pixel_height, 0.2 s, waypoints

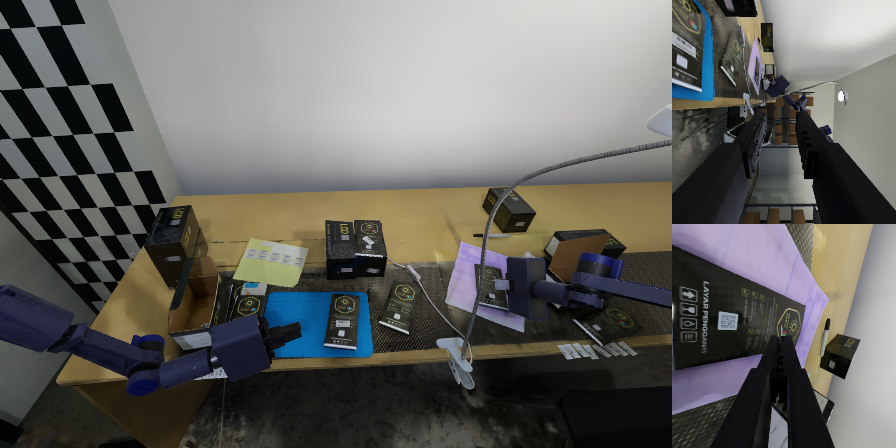R 490 672 548, -1 69 72, 0 -72 69, 1. L -84 563 325, 93 0 36, 0 -100 -1, 21. Base. Camera 744, 0 64 77, 100 -1 0

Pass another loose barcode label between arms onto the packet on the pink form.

R500281067498502500499 L295331181500500500501 B500500501
